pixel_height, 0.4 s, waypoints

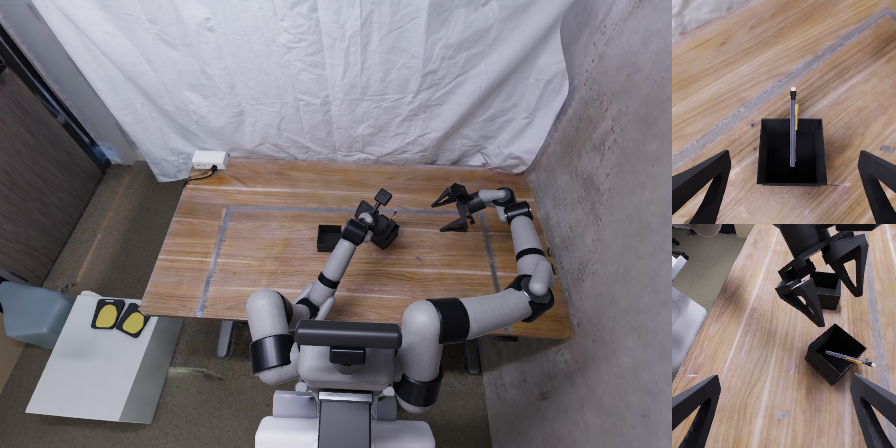R 309 921 602, -84 53 -11, -12 1 99, 89. L 144 1018 666, 50 66 56, 75 0 -66, 90. Camera 1196, -1 85 53, 100 1 0

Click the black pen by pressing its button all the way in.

done
